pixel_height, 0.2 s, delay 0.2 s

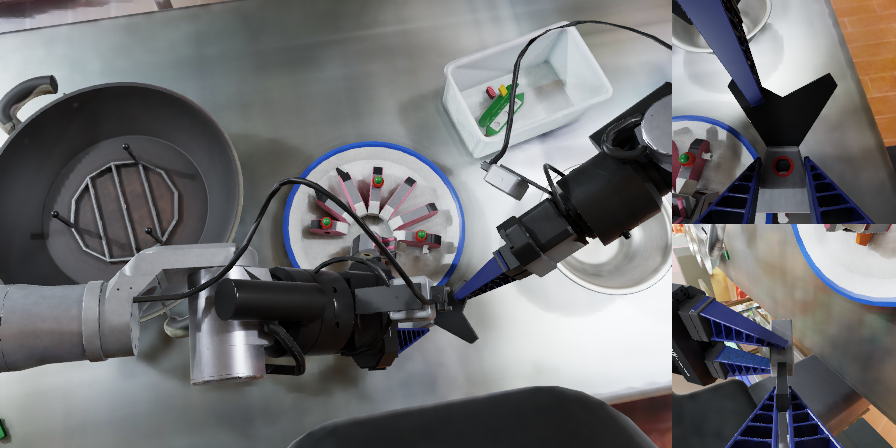R 152 675 128, -78 49 -39, 51 86 7, 8. L 106 699 106, 77 63 8, 6 5 -100, 34. Camera 838, 0 95 31, 100 0 0

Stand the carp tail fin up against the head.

R463294163500500500492 L421316139500500500521
